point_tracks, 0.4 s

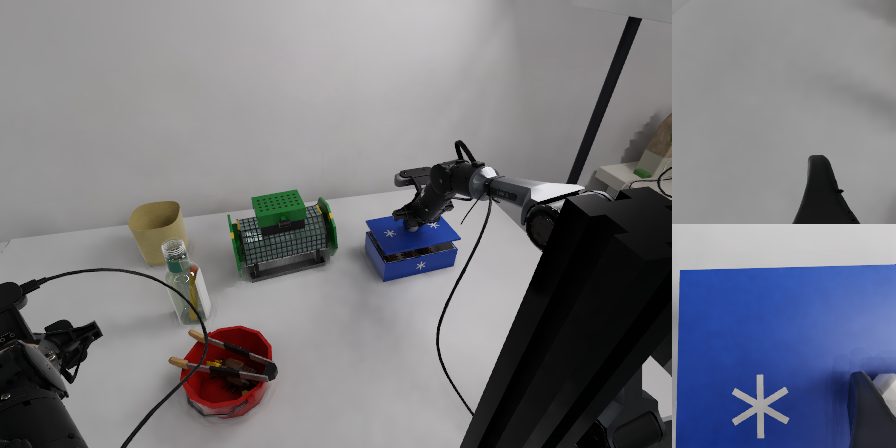R 185 -3 899, -15 39 91, 96 -17 23, 26. L -369 160 461, -54 14 83, 73 -42 55, 44. Camera 650, 0 -80 -60
0: (431.7, 200.1, 0.790)
1: (404.0, 224.3, 0.893)
2: (421.5, 221.0, 0.904)
10: (22.1, 372.4, 0.362)
11: (65.7, 338.6, 0.478)
12: (5.7, 370.0, 0.444)

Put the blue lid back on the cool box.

0: (430.0, 210.4, 0.809)
1: (404.2, 232.9, 0.913)
2: (419.0, 230.1, 0.922)
10: (22.2, 372.5, 0.362)
11: (65.7, 338.6, 0.478)
12: (5.6, 370.0, 0.444)
